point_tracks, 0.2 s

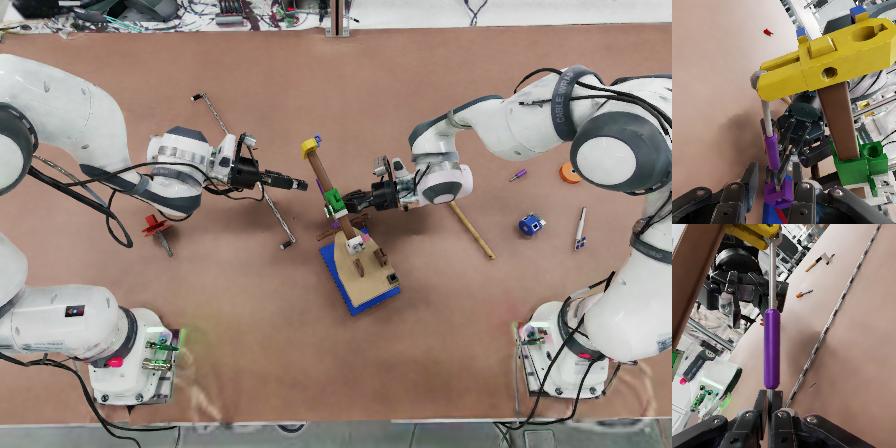R -14 -45 1036, -97 19 18, 10 -35 93, 6. L -88 -97 1001, 94 18 29, 25 21 -94, 28. Camera 1042, -1 -34 -94
0: (376.1, 197.3, 1.015)
1: (330.2, 208.2, 1.024)
2: (331.3, 205.1, 1.048)
10: (253.4, 175.5, 0.966)
11: (302.9, 186.8, 0.978)
12: (299.6, 184.5, 1.024)

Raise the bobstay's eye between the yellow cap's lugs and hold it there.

0: (376.1, 197.4, 1.015)
1: (330.3, 207.9, 1.027)
2: (331.2, 205.4, 1.046)
10: (265.6, 177.8, 0.977)
11: (314.5, 187.6, 0.991)
12: (310.3, 186.2, 1.037)
